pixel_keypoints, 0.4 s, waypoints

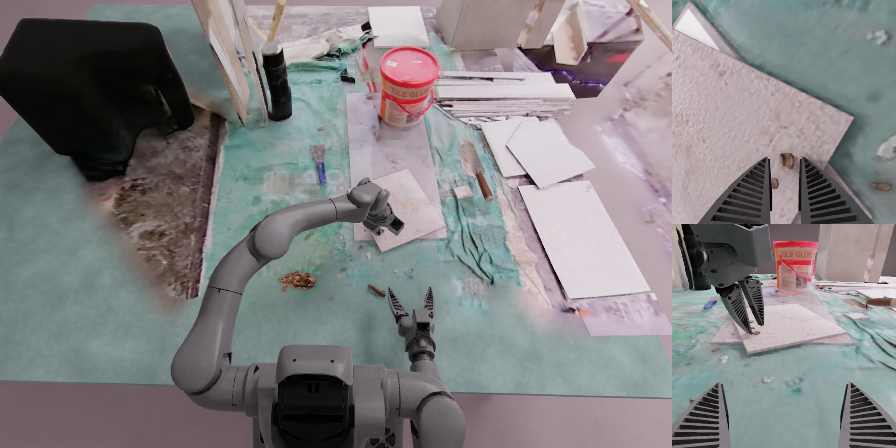R 236 214 1176, 2 -61 79, 100 -1 -3, 119. L 164 16 1329, 19 29 94, -62 78 -11, 30. Camera 1187, -1 -52 -86

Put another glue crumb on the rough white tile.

R579645500552599500593599500 L536486482534512482542492486
